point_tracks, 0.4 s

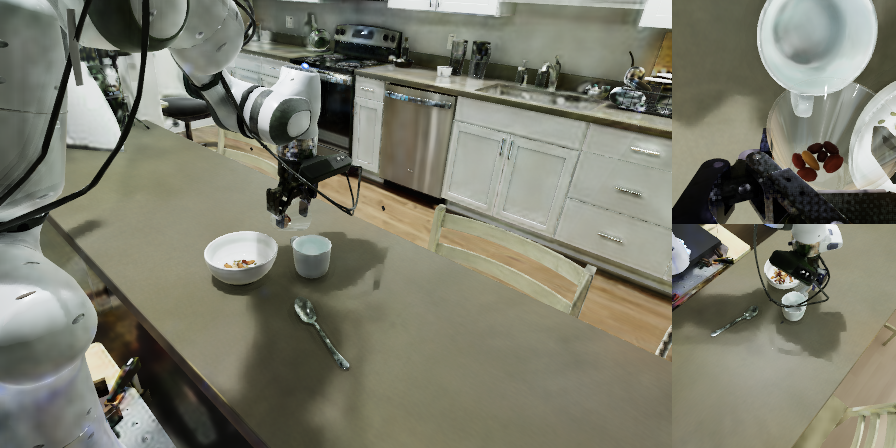R -104 -11 1023, -9 84 53, -64 36 -68, 72. Camera 609, 2 -87 -49
0: (294.1, 173.6, 0.959)
1: (305.3, 212.9, 1.054)
2: (277.6, 226.5, 0.992)

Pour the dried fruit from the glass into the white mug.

0: (294.5, 173.6, 0.959)
1: (300.0, 215.8, 1.041)
2: (284.4, 223.5, 1.006)
